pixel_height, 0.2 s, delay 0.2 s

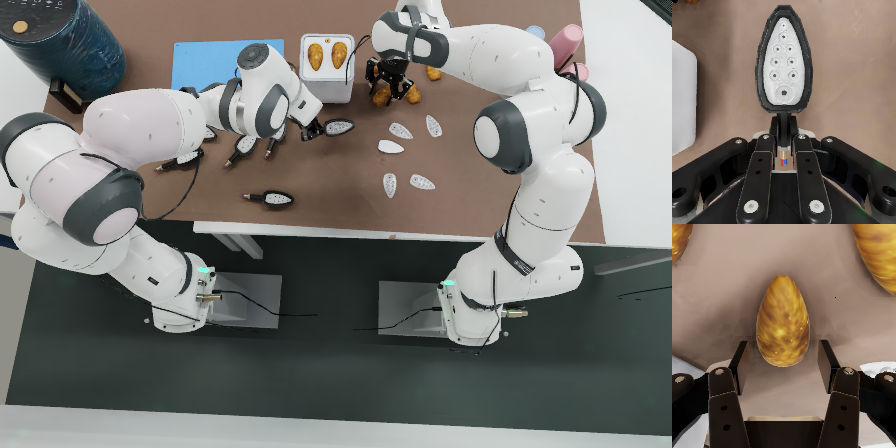R 136 1128 664, -20 94 -28, 81 0 -59, 57. L -45 1066 530, 33 94 1, 4 0 -100, 14. Camera 1145, 0 97 24, 100 0 0

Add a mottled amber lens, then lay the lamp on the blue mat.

R381097017500500500457 L317130079500500500486
